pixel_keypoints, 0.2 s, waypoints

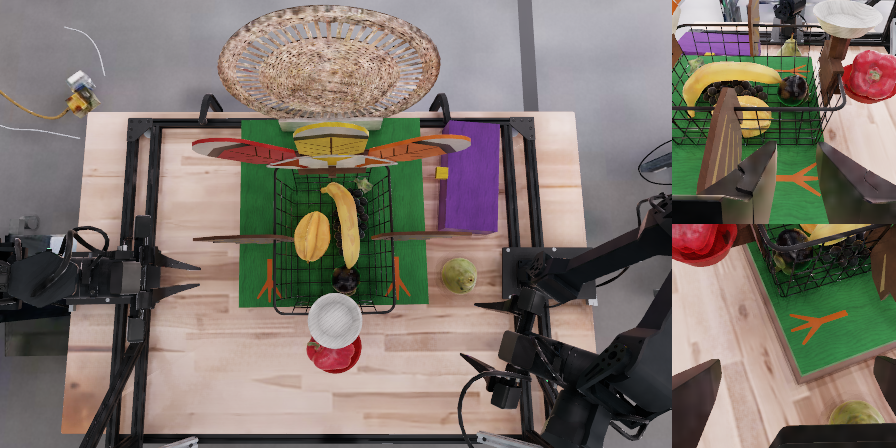R 231 179 641, -65 -13 74, 32 -94 11, 79. L -228 84 606, 88 6 48, 0 99 -13, 19. Camera 920, 1 -13 -99

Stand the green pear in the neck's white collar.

R728658567647672559659585556 L269580500356596500357562499
